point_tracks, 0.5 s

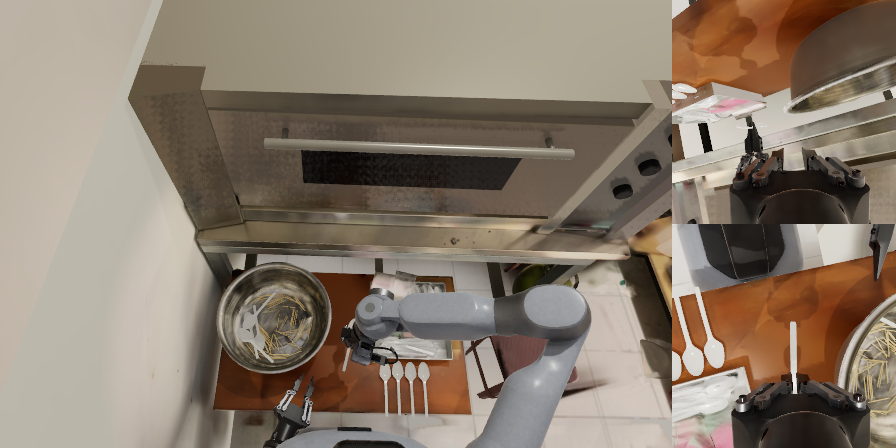R 37 343 1174, -20 47 86, -95 -31 -5, 6. L -73 392 1075, 33 -68 66, -89 -46 -3, 24. Camera 1316, 2 -50 -87
0: (360.0, 335.9, 1.071)
1: (353.8, 347.8, 1.175)
2: (345.0, 345.1, 1.174)
10: (288.8, 423.3, 0.996)
11: (300.1, 373.1, 1.075)
12: (315.3, 380.8, 1.076)

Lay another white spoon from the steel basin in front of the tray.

0: (370.6, 363.0, 1.083)
1: (366.9, 371.0, 1.189)
2: (359.9, 370.1, 1.188)
10: (288.2, 422.7, 0.995)
11: (299.1, 372.2, 1.073)
12: (314.6, 379.9, 1.074)
